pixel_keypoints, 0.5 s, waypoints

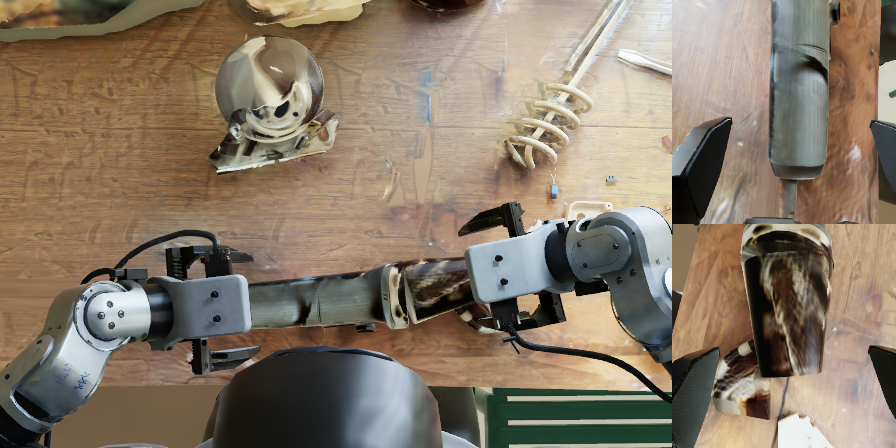R 140 50 778, -56 20 80, -18 -98 12, 82. L -87 80 775, 66 3 75, 8 99 -11, 82. Camera 865, 1 -10 -99

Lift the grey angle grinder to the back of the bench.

R685562573610660565591518564 L367626567460692560453546559
